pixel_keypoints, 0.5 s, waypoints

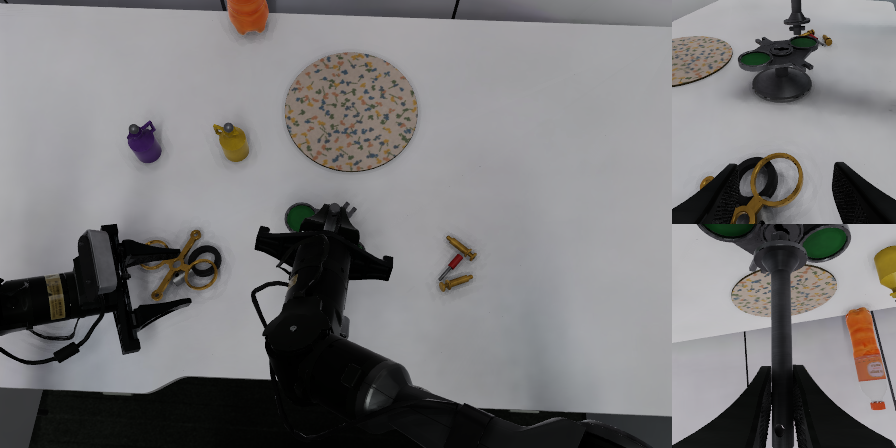R -5 -6 734, 11 -55 83, -97 -23 -3, 12. L -208 71 823, 87 -11 48, 28 92 -28, 59. Camera 872, 0 -31 -95

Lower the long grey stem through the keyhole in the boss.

R472591546496485527480482529 L242604500346627499334536501
